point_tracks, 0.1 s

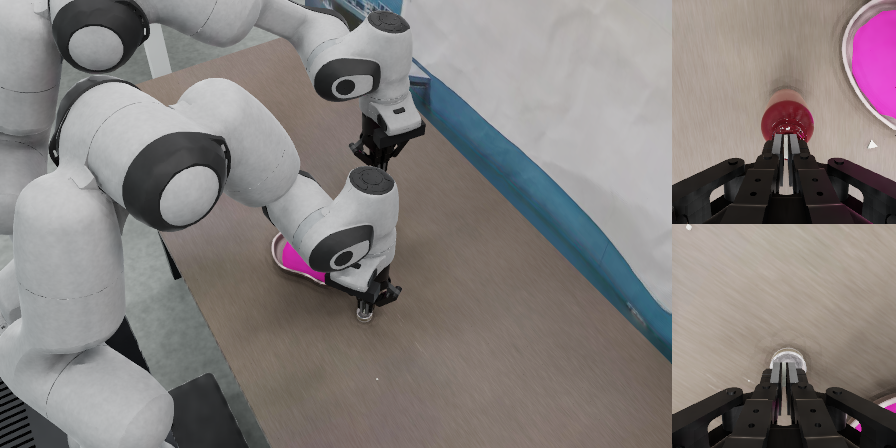R 57 150 1268, 1 66 75, -90 -33 30, 4. L 85 -114 1344, 0 65 76, -91 31 -27, 4. Camera 1105, -1 -65 -76
0: (368.2, 264.5, 1.178)
1: (372.2, 306.3, 1.265)
2: (360.7, 301.7, 1.272)
10: (382.1, 120.2, 1.253)
11: (373.7, 168.5, 1.341)
12: (384.3, 165.0, 1.347)

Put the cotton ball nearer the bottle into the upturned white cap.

0: (366.4, 267.3, 1.183)
1: (369.1, 307.7, 1.271)
2: (359.5, 303.7, 1.277)
10: (380.2, 119.7, 1.251)
11: (372.9, 167.8, 1.339)
12: (381.9, 164.9, 1.345)
